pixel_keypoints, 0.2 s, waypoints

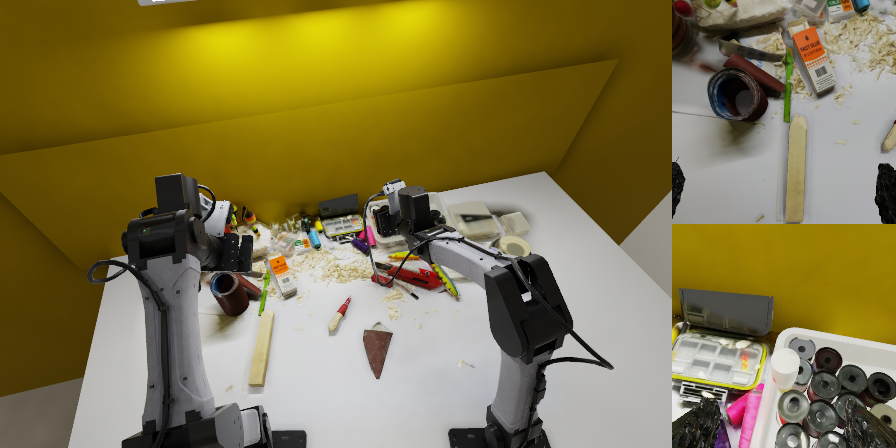R 135 -37 947, -27 -31 91, 93 -32 17, 62. L -218 66 681, 2 20 98, 100 -1 -2, 94. Camera 855, -3 -66 -75

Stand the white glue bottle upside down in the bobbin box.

R571500487539486490564474488 L365539500
